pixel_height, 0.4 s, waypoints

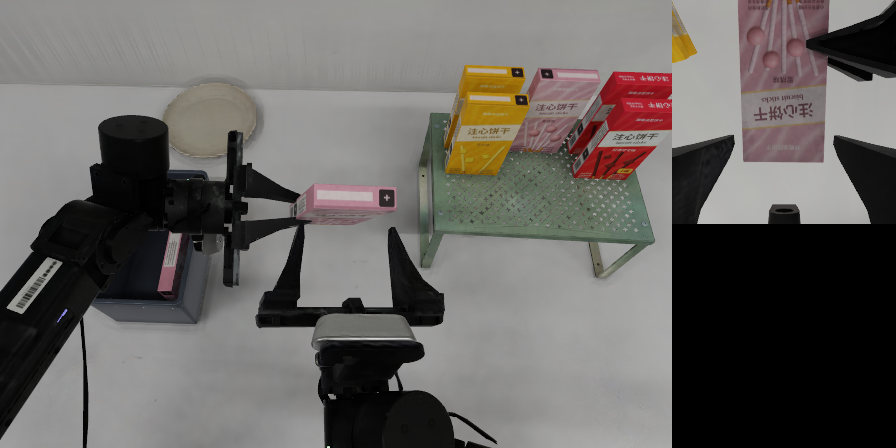R 8 418 214, -3 -17 99, -97 -23 -7, 88. L -41 471 276, 97 22 8, -1 39 -92, 16. Camera 784, -1 88 48, 100 1 0

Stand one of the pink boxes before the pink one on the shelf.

R345238364500499498501 L303209316501500499494
